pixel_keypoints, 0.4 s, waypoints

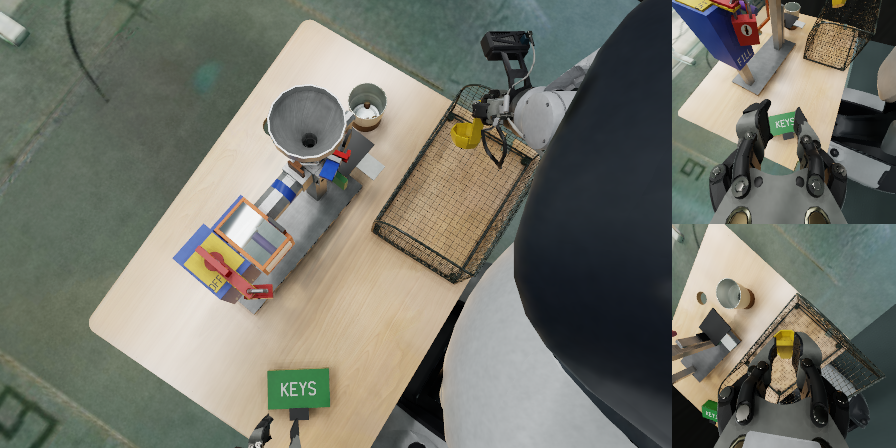R 257 -207 965, -23 -28 93, 97 -10 21, 21. L -81 301 823, 14 -76 64, 99 16 -3, 29. Camera 1107, 0 -20 -98

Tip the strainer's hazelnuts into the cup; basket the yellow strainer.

R686386543650348530661345524 L429894499463804499429794499
